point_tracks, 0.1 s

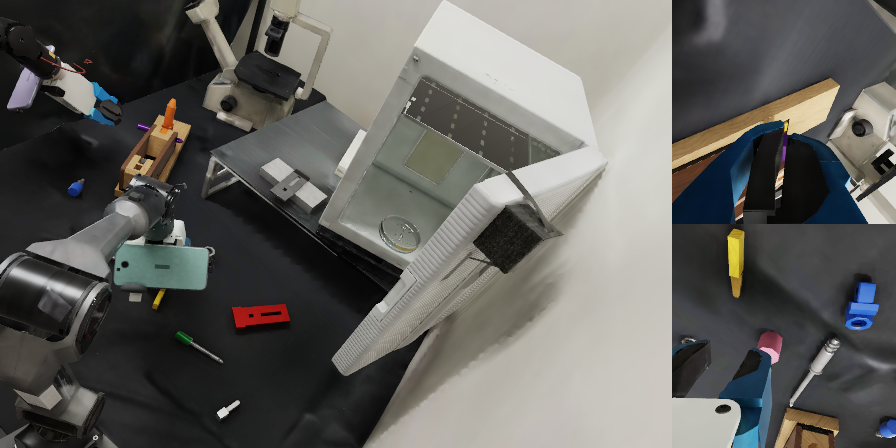R -354 62 951, -31 38 87, -95 -9 -30, 36. L -546 -266 1139, 15 24 96, 16 -96 21, 0. Camera 867, 37 -66 -66
0: (165.7, 232.9, 0.847)
1: (180.5, 254.7, 0.960)
2: (151.9, 252.7, 0.943)
10: (84.8, 92.9, 1.024)
11: (118.3, 113.9, 1.141)
12: (116.2, 121.2, 1.137)

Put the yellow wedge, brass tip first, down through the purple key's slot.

0: (165.8, 242.0, 0.828)
1: (179.2, 270.3, 0.934)
2: (150.0, 265.2, 0.920)
10: (84.8, 92.9, 1.024)
11: (118.4, 113.9, 1.141)
12: (116.3, 121.2, 1.137)
